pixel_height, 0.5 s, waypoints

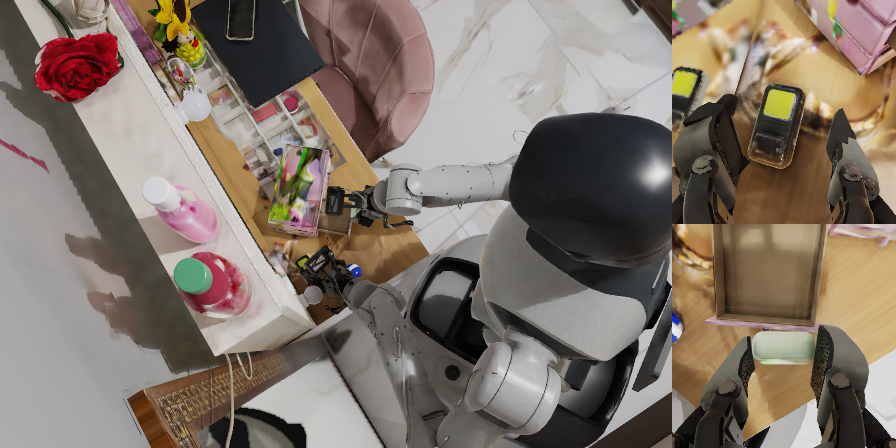R 49 1415 336, -41 91 3, 9 1 100, 44. L -62 1460 201, -67 57 48, 67 18 72, 60. Camera 1508, 0 98 21, 100 0 0

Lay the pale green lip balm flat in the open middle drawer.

R335213101494509442456 L313265048500500500500
